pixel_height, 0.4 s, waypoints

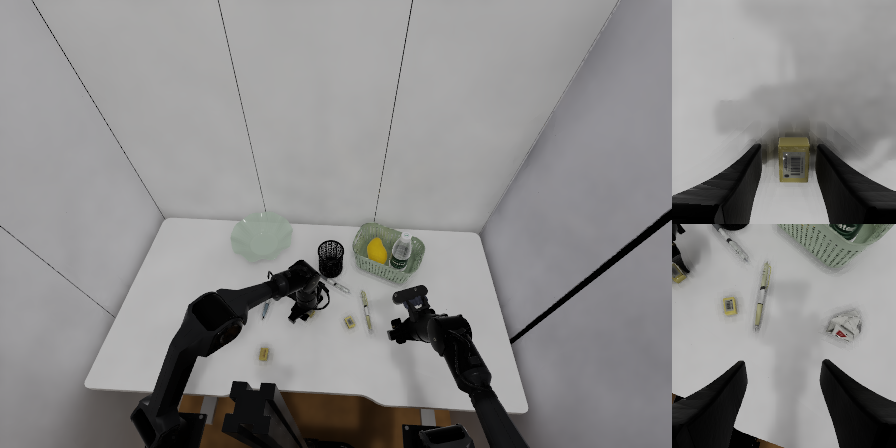R 191 782 317, -14 88 45, 96 0 30, 59. L -68 952 420, -1 100 -1, 59 1 81, 41. Camera 965, 1 78 63, 100 -2 0

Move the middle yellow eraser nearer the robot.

R407323182500500500501 L308311013500499500488
